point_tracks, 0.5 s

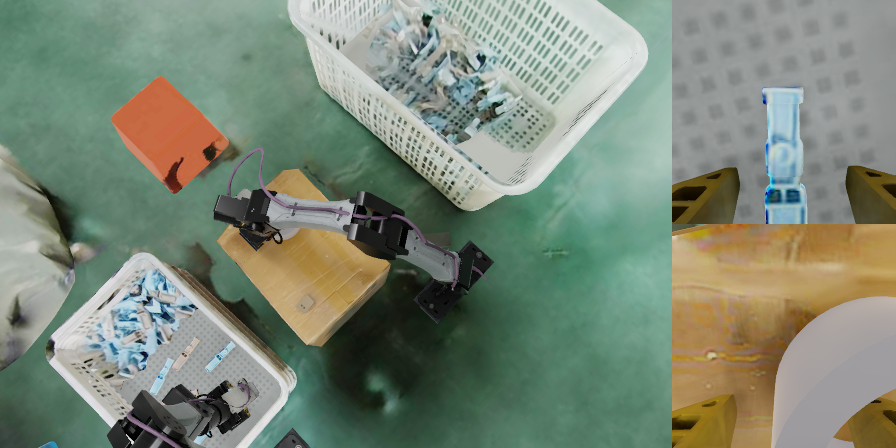R -173 12 1234, -9 14 99, 71 -69 16, 56. L -262 466 1314, 28 5 96, 60 77 -22, 56. Camera 1506, 0 -26 -97
0: (263.7, 222.2, 1.115)
1: (254.9, 239.6, 1.228)
2: (277.2, 218.5, 1.240)
10: (213.6, 414.4, 1.199)
11: (244.9, 412.4, 1.306)
12: (229.1, 388.0, 1.322)

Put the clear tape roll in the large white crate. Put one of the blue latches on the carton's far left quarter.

0: (263.5, 221.7, 1.111)
1: (254.2, 239.0, 1.223)
2: (276.5, 217.9, 1.235)
10: (213.3, 414.3, 1.199)
11: (244.4, 412.2, 1.306)
12: (228.9, 388.3, 1.323)
